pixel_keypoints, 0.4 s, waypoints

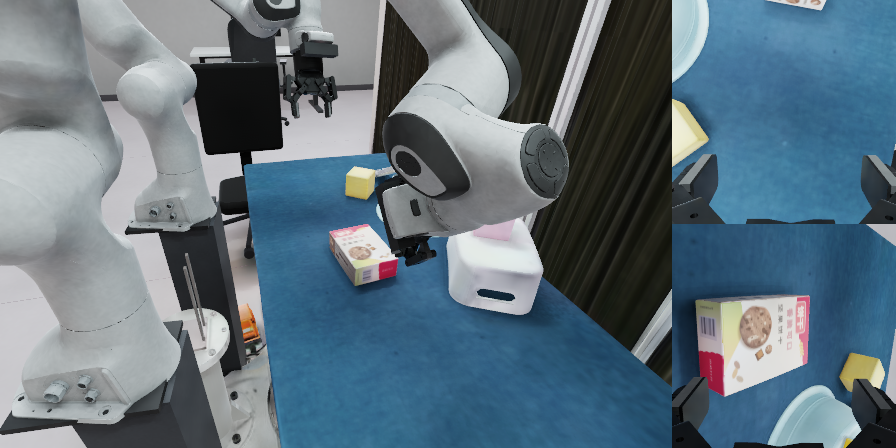R 97 5 636, -29 19 94, -23 -96 12, 85. L -62 -286 942, 8 98 20, -86 17 -48, 85. Camera 501, 1 -85 -52

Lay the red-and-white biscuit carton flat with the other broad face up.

R593481500565548500549459500 L473266500460339502493338498
